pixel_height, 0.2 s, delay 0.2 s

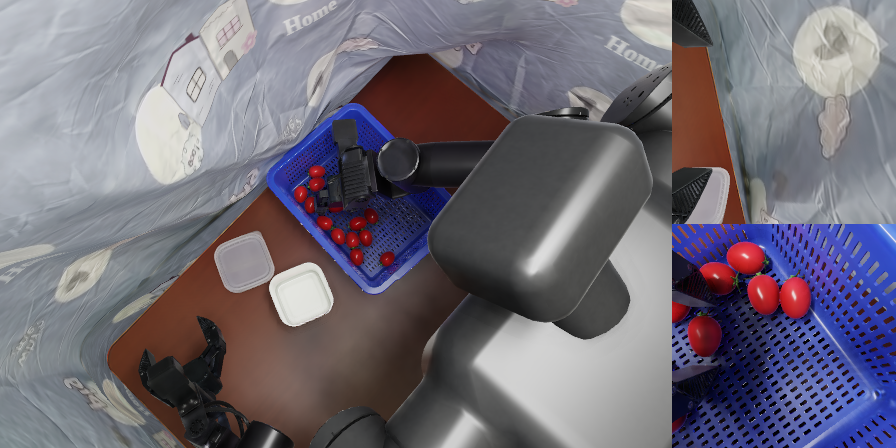R 4 1247 320, -14 99 -1, 98 14 12, 55. L -298 1099 47, -44 58 69, 84 -1 54, 103. Camera 1273, 0 98 22, 100 0 0

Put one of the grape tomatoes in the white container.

R337207022501500500499
